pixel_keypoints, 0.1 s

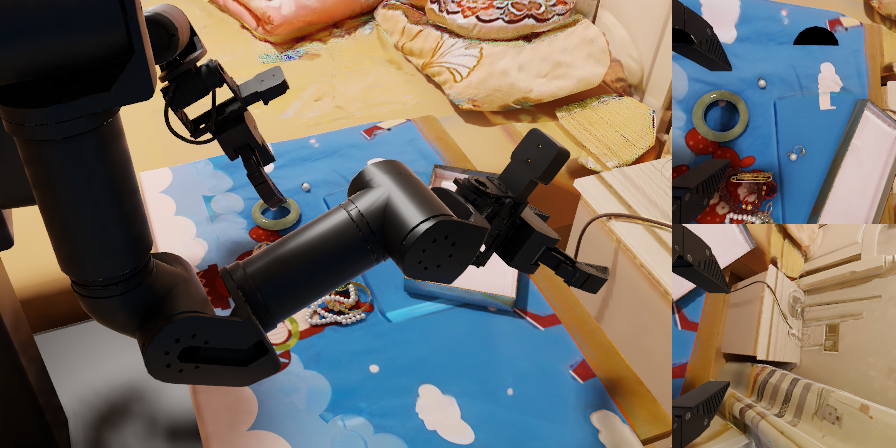R 323 35 1037, 71 15 69, 49 60 -63, 108. L -98 -59 1328, 41 61 68, 22 66 -72, 108. Camera 904, 0 -74 -67

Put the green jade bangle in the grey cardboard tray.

L409395509450500509437430508
